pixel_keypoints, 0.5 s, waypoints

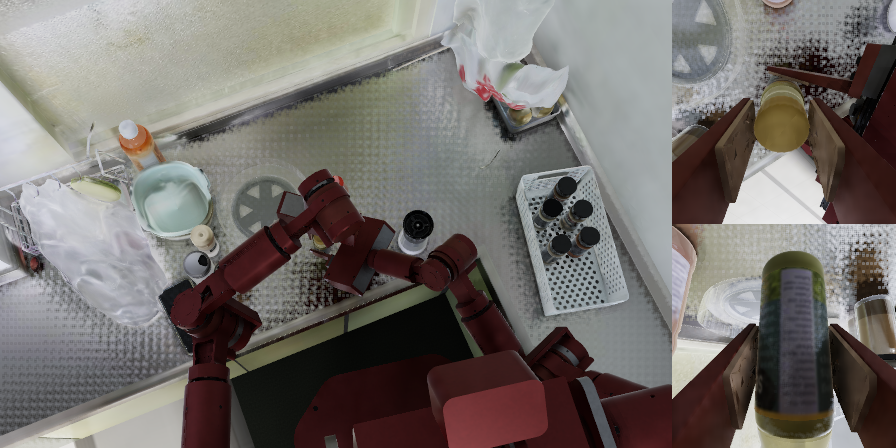R -28 41 1445, -70 -17 70, -46 85 -26, 33. L -28 21 1387, 1 29 96, 96 28 -9, 27. Camera 1497, 0 -29 -96

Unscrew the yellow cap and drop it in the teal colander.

R530548500488525497484537503 L483487496490512499481519494
